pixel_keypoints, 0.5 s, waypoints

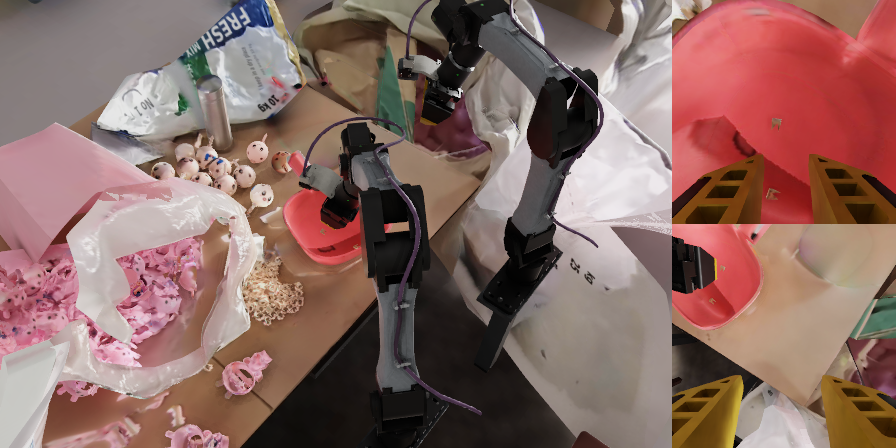R 183 -232 1308, -41 57 72, 15 -73 67, 54. L -6 -22 1348, -34 38 86, 43 -76 50, 27. Camera 1137, 0 -60 -80

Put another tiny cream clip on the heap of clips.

R621264500588347500590313500 L515458516498482514488509510
